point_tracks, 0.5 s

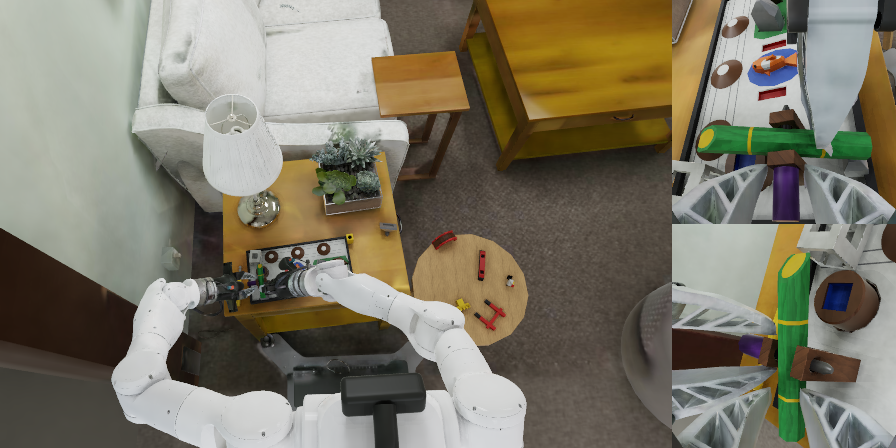R -221 207 1399, -74 18 65, 66 -3 75, 24. L -261 185 1406, 62 -3 78, 15 99 -8, 22. Camera 1433, -1 -40 -92
0: (290.9, 287.4, 1.321)
1: (259.4, 291.6, 1.383)
2: (270.4, 289.6, 1.416)
10: (220.8, 288.7, 1.313)
11: (253.4, 290.0, 1.405)
12: (251.6, 276.5, 1.408)

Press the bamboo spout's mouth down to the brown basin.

0: (310.6, 282.4, 1.295)
1: (279.0, 285.0, 1.363)
2: (290.2, 283.9, 1.394)
10: (212.8, 288.4, 1.285)
11: (245.3, 290.3, 1.380)
12: (243.7, 277.1, 1.384)
